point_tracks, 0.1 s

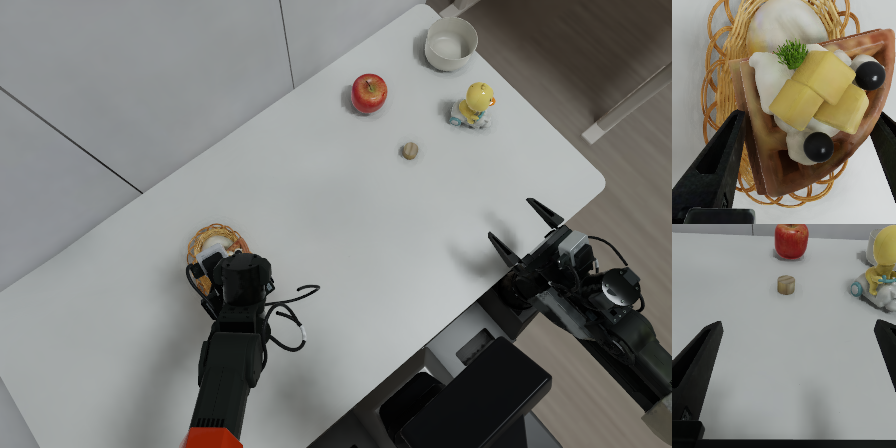R 317 -7 750, -63 -74 24, 78 -62 12, 92. L -183 90 754, -33 -30 90, 85 -51 14, 69. Camera 839, 0 -26 -97
0: (564.0, 272.0, 0.721)
1: (490.4, 239.7, 0.743)
2: (535.8, 201.3, 0.756)
10: (242.7, 305.7, 0.646)
11: (255.8, 260.9, 0.760)
12: (212.2, 287.1, 0.747)

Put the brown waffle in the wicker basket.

10: (242.6, 306.2, 0.655)
11: (244.1, 268.0, 0.765)
12: (221.1, 283.1, 0.758)
